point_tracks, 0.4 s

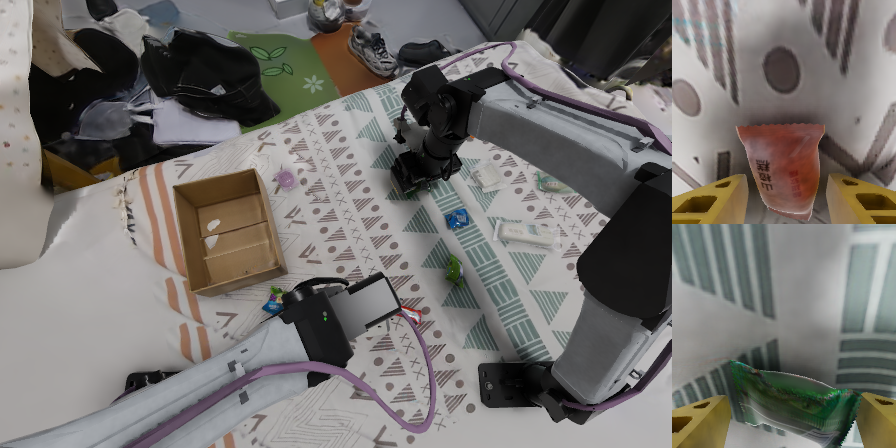R 174 -93 588, -1 30 96, 93 -36 12, 63. L -12 172 503, 5 26 96, 13 95 -27, 39. Camera 551, 1 -29 -96
0: (437.2, 149.8, 0.473)
1: (399.6, 187.4, 0.583)
2: (433.9, 174.3, 0.593)
10: (323.8, 323.6, 0.387)
11: (331.6, 335.1, 0.495)
12: (327.6, 301.2, 0.510)

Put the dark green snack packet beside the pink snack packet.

0: (436.6, 151.8, 0.476)
1: (401.5, 188.6, 0.586)
2: (431.7, 176.5, 0.595)
10: (326.4, 322.6, 0.387)
11: (335.4, 330.9, 0.497)
12: (331.8, 301.9, 0.510)
